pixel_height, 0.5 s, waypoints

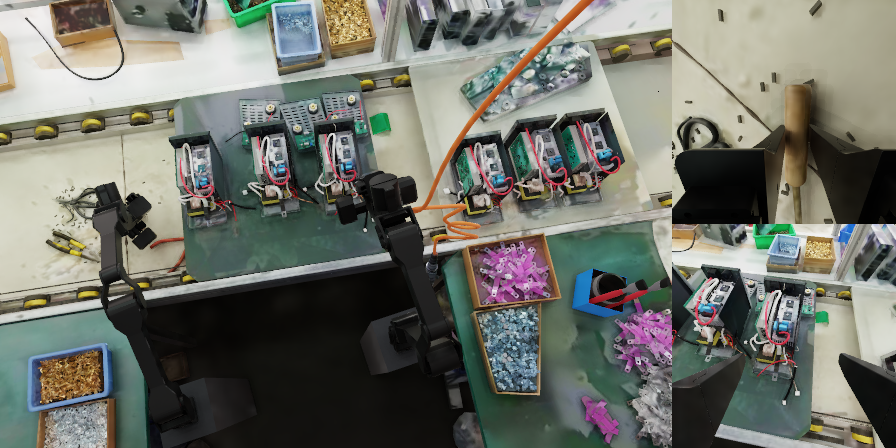R 77 1115 443, -23 66 72, 95 -2 32, 86. L -624 1450 467, -19 94 30, 67 34 -66, 18. Camera 1468, 0 95 30, 100 0 0

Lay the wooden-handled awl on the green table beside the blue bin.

R368188353500500500500 L126220058500500500482
